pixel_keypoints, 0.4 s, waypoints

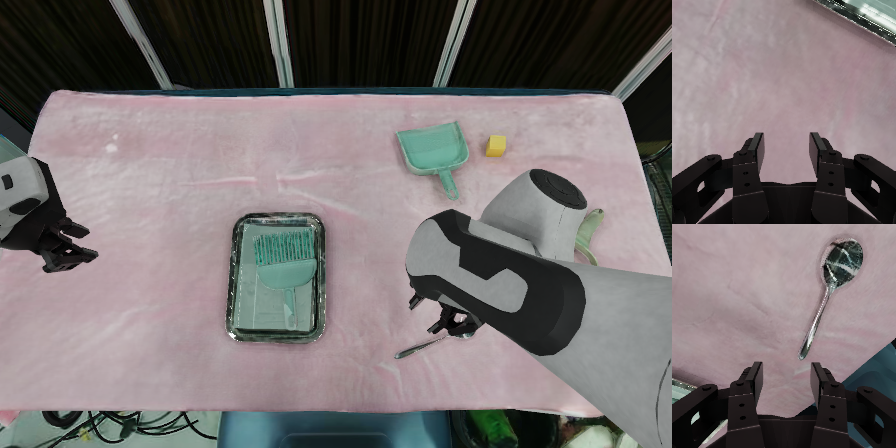R 152 150 729, -28 58 76, 58 74 -35, 40. L -414 31 709, 20 28 94, 50 80 -34, 39. Camera 833, -1 -39 -92

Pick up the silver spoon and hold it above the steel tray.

R661614508605633504621678506 L183498500253548501242509499
